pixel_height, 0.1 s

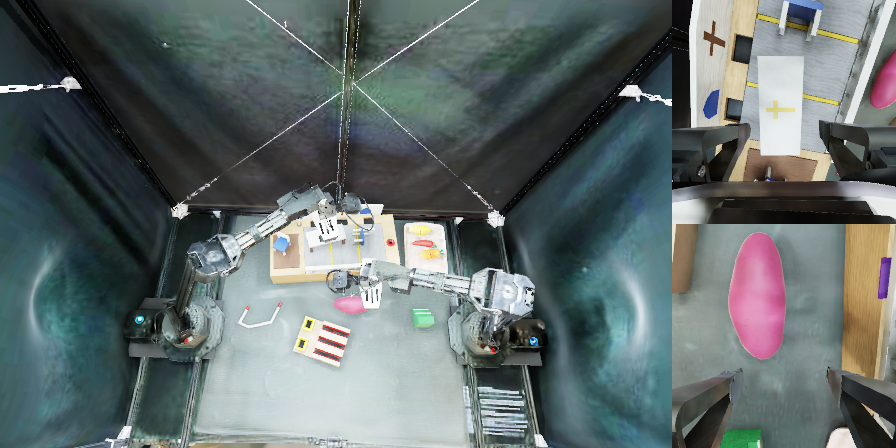R 137 1152 306, -1 100 1, 1 -1 100, 64. L -9 1053 476, 10 99 1, 29 -2 -96, 64. Camera 1249, 2 90 43, 100 -3 0

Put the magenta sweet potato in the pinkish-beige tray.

R370293090500500499501 L324229202501501499501
